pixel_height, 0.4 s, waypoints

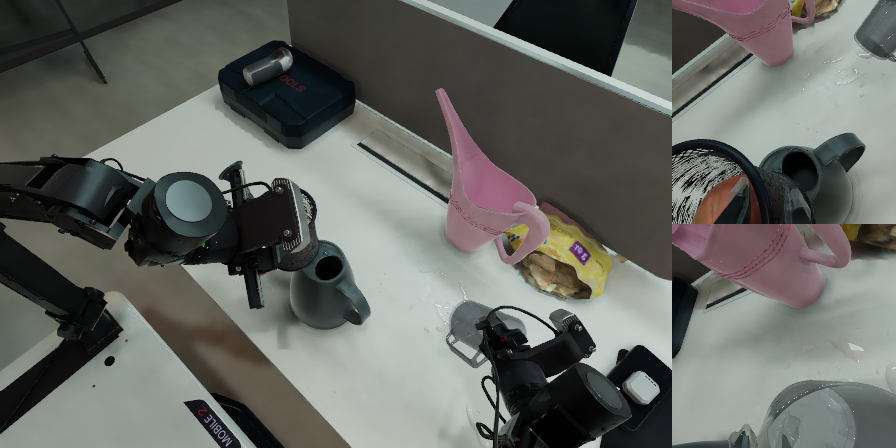R 257 550 189, 9 46 88, 62 66 -41, 11. L -47 411 255, 72 58 38, 21 34 -92, 16. Camera 732, 1 83 56, 100 -1 0

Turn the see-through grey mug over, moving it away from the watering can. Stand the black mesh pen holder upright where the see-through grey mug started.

R504336190516508517489 L344241324500509502484
